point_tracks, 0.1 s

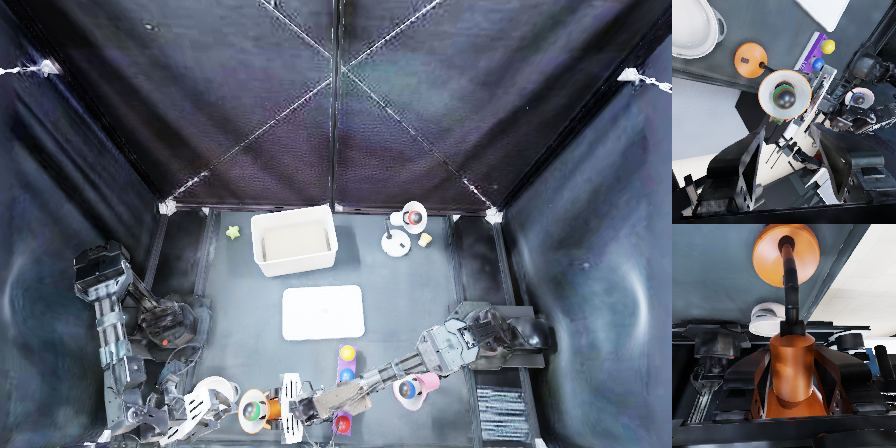R -174 473 972, -66 37 65, 8 90 -43, 35. L -244 420 831, 53 33 78, 74 -64 -23, 54. Camera 1230, 3 -44 -90
0: (295.6, 406.3, 0.894)
1: (267.8, 397.3, 0.984)
2: (267.9, 421.1, 0.961)
10: (177.3, 420.2, 0.738)
11: (235.8, 407.3, 0.823)
12: (213.0, 425.2, 0.840)

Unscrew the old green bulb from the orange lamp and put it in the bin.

0: (295.9, 409.1, 0.893)
1: (267.7, 407.7, 0.974)
2: (267.9, 416.4, 0.966)
10: (177.1, 420.0, 0.738)
11: (235.4, 407.4, 0.824)
12: (212.9, 424.9, 0.840)
